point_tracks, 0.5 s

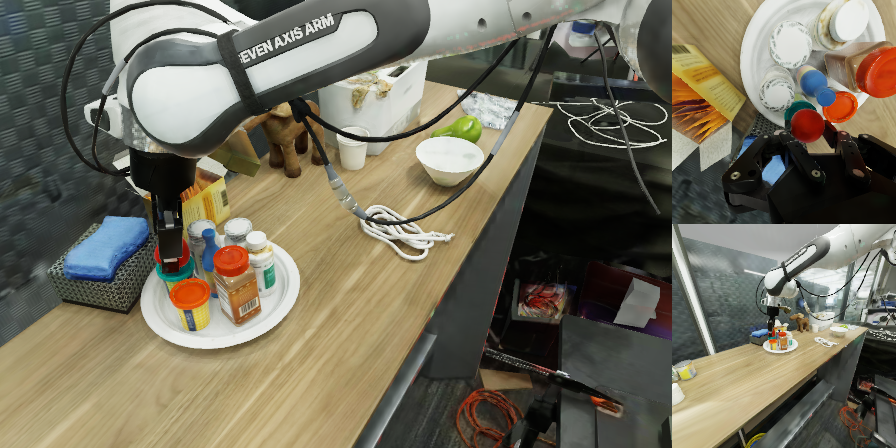R -221 39 670, -14 82 56, 32 57 -75, 44. Camera 531, 0 -78 -62
0: (164.5, 174.5, 0.602)
1: (167.1, 239.1, 0.694)
2: (170.7, 269.1, 0.646)

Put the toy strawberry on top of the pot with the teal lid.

0: (164.6, 175.9, 0.606)
1: (166.4, 247.5, 0.683)
2: (167.8, 259.0, 0.666)
